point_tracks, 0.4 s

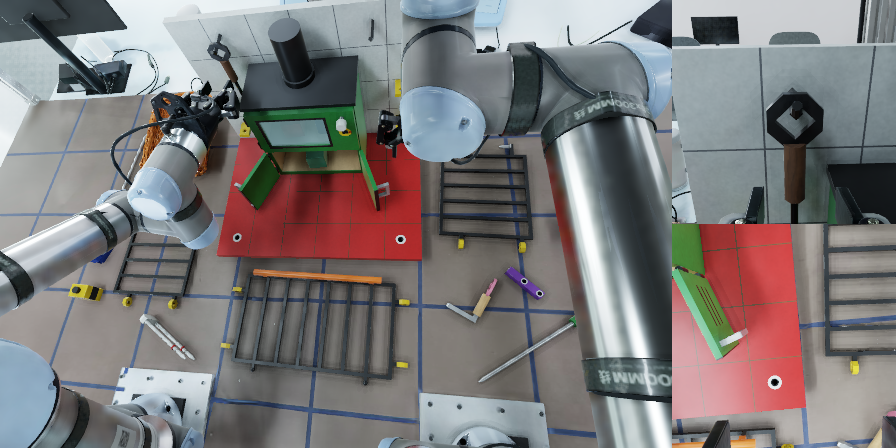R 151 -123 638, 15 36 92, 98 8 -19, 88. L -244 -283 745, 14 -80 59, 98 3 -19, 46. Camera 895, -16 -38 -91
0: (426.2, 110.9, 0.527)
1: (390.4, 153.5, 0.648)
2: (452.4, 155.8, 0.628)
10: (197.3, 124.0, 0.674)
11: (233.3, 86.8, 0.738)
12: (203.8, 88.1, 0.751)

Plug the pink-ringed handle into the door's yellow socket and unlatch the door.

0: (444.0, 123.3, 0.537)
1: (402.1, 165.1, 0.652)
2: (457.0, 161.5, 0.648)
10: (197.3, 123.5, 0.674)
11: (233.2, 86.3, 0.738)
12: (204.0, 87.6, 0.751)
